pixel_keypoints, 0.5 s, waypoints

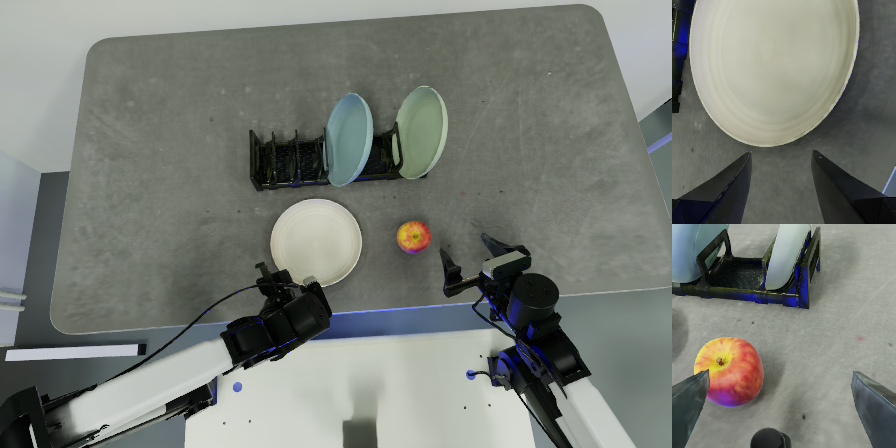R 247 43 758, -34 -64 69, 94 -29 20, 88. L -96 117 764, 1 -32 95, 35 89 30, 37. Camera 853, -1 -30 -96

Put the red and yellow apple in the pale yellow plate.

R658595496592553512638520507 L401644473429607477409563468
